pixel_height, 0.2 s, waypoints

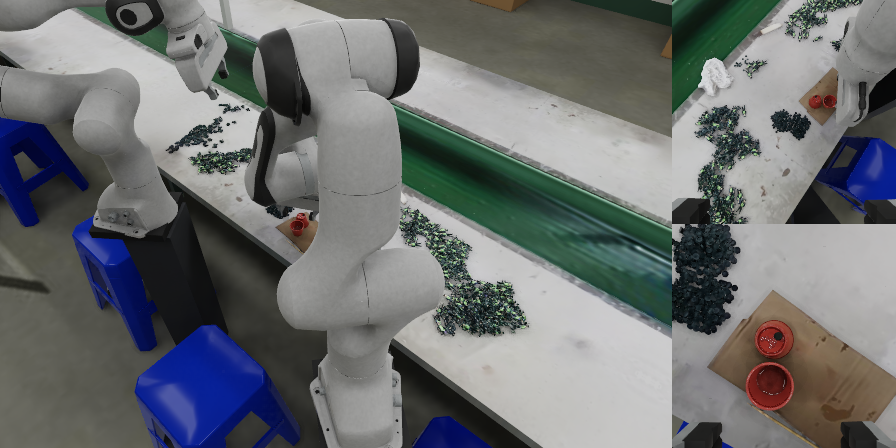R -101 850 843, -1 100 0, 97 1 -23, 61. L -278 564 990, 27 96 -1, -9 2 -100, 78. Camera 941, 0 73 69, 100 1 0

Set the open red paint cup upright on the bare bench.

R297217072500501499501 L219083378499499500500
